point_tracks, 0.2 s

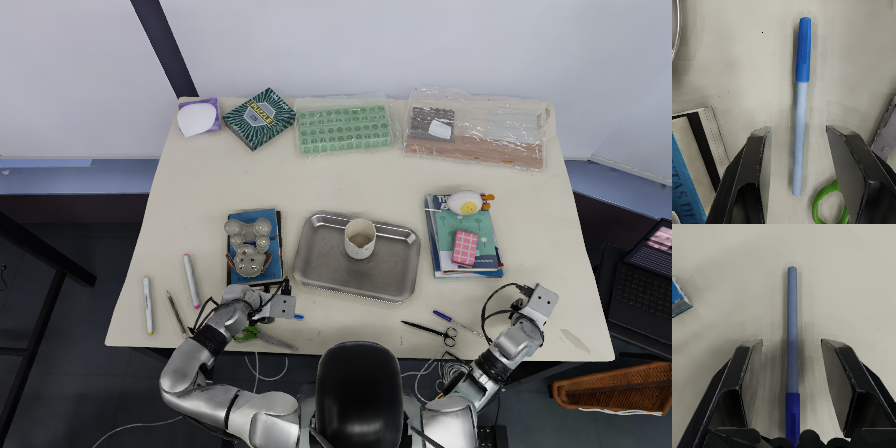R 457 195 1040, 44 -25 86, 82 50 -28, 36. L -149 207 1040, 28 34 90, -9 94 -32, 34. Camera 1052, -2 -45 -89
0: (525.3, 329.1, 0.936)
1: (517.5, 299.6, 1.048)
2: (539.9, 312.7, 1.032)
10: (250.2, 302.2, 0.932)
11: (271.5, 322.5, 1.031)
12: (274.7, 299.8, 1.049)

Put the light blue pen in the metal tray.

0: (525.3, 328.9, 0.936)
1: (518.1, 299.5, 1.047)
2: (540.1, 312.4, 1.031)
10: (249.1, 303.3, 0.934)
11: (269.9, 324.0, 1.033)
12: (273.0, 300.7, 1.051)
